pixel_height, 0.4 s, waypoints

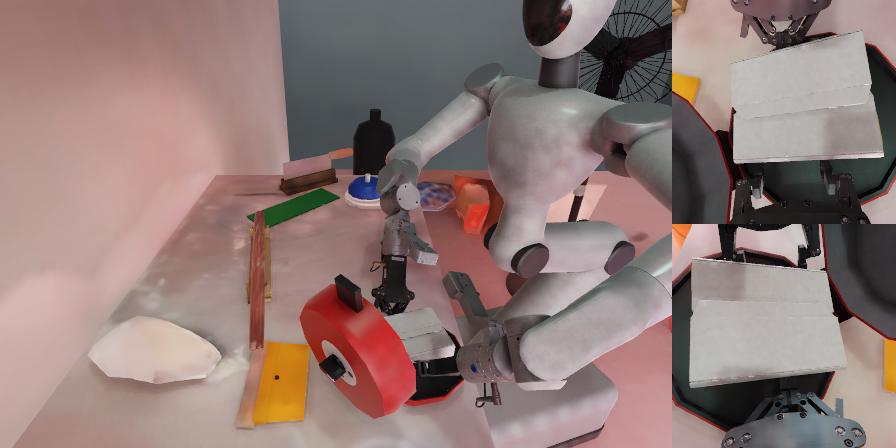R 111 590 609, -9 76 -65, -93 -30 -22, 0. L 148 593 485, -40 75 52, 92 31 26, 57. Camera 646, 0 51 86, 100 1 0

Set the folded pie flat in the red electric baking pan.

R395322056497498500500 L419368049502503501499
